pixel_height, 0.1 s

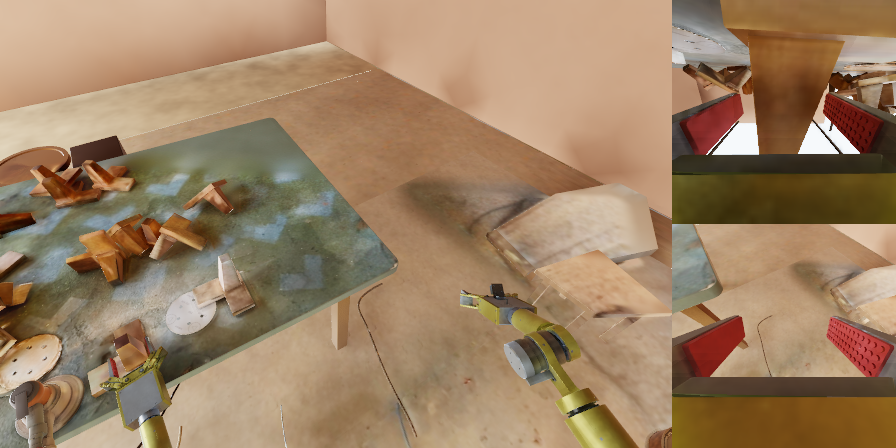R 412 810 492, 0 70 72, 100 -1 0, 83. L -550 849 345, -60 7 79, -79 4 -61, 83. Base. Camera 915, 0 72 69, 100 0 0

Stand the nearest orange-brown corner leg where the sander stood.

R478293105500500500500 L129350073499500501499 B500500499
